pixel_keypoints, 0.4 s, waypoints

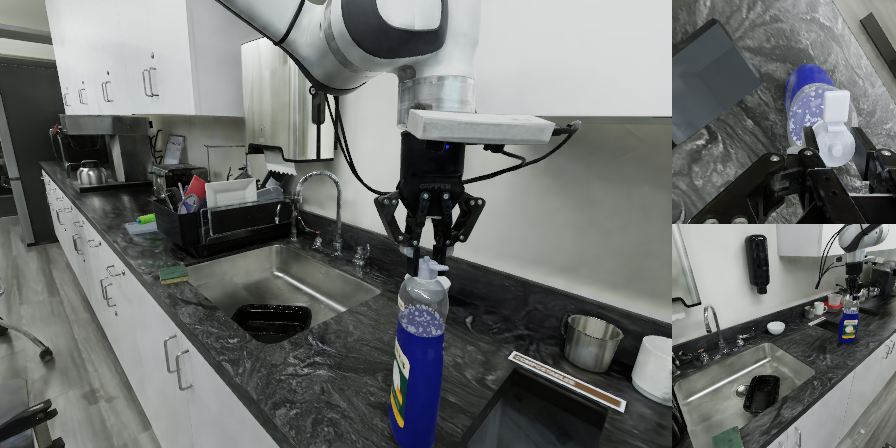R 114 53 425, -1 99 15, -99 1 -16, 30. Camera 437, 3 -96 -28

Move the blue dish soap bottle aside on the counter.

R597437499597576502582577513
